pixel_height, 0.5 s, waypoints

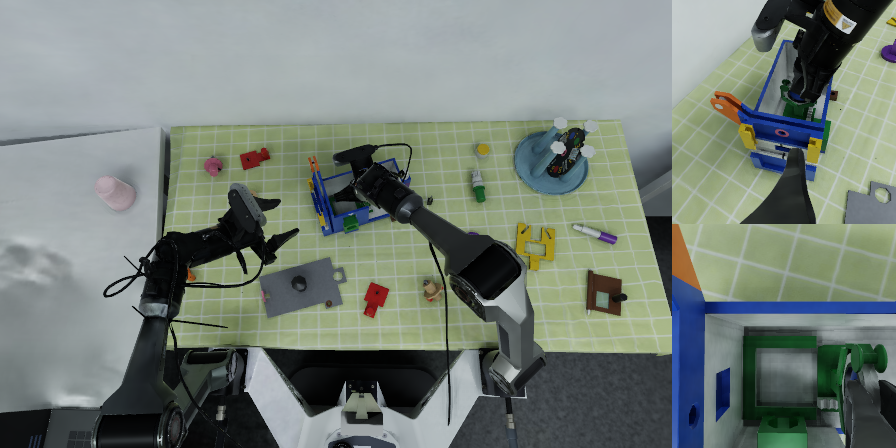R 11 899 400, -10 93 35, 96 -1 29, 8. L -145 747 274, 70 54 46, 52 5 -85, 64. Camera 999, -5 94 33, 100 6 0

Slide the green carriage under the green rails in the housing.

R359191099501499502492 L283219253500500500501
